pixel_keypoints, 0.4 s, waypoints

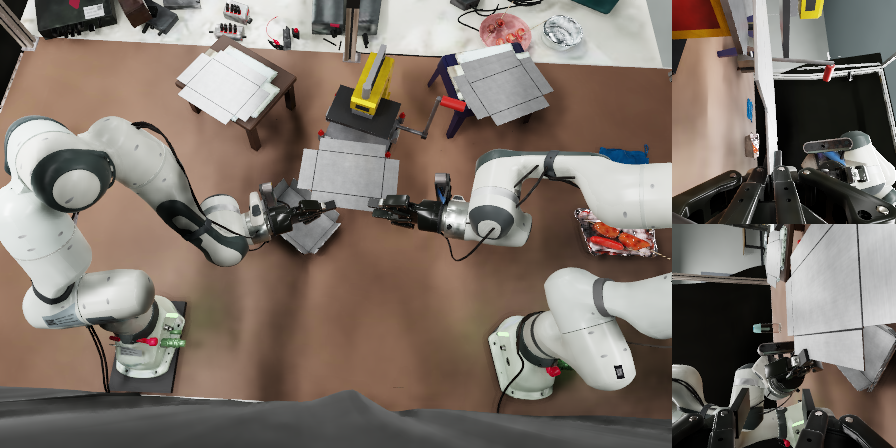R 97 -39 1082, -92 -15 36, 27 41 87, 51. L -14 -50 1173, 96 -28 9, 0 -31 -95, 3. Camera 1286, 2 -35 -94

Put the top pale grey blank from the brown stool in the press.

R586490549538479533540495526 L452490500495470504495474497
